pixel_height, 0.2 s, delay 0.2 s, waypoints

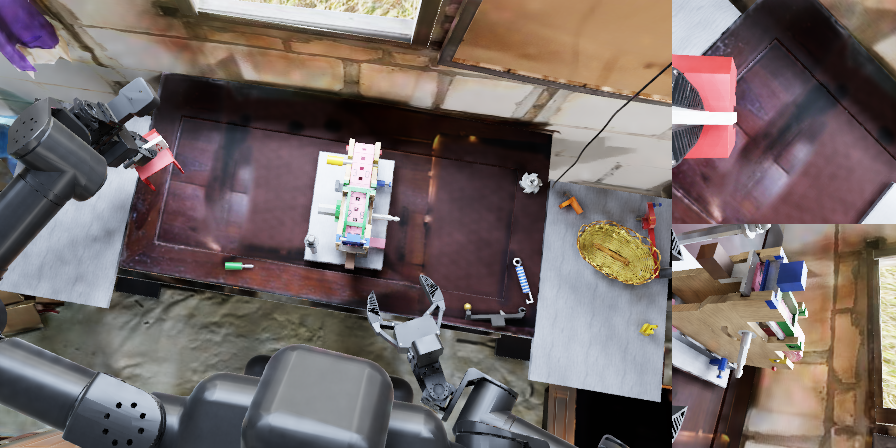R 113 1213 129, -31 23 92, 95 1 32, 94. L -362 1138 364, 22 97 13, 55 -1 -83, 8. Camera 1376, 0 98 19, 100 0 0

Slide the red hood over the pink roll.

R394278163500500500499 L200140280502522500492
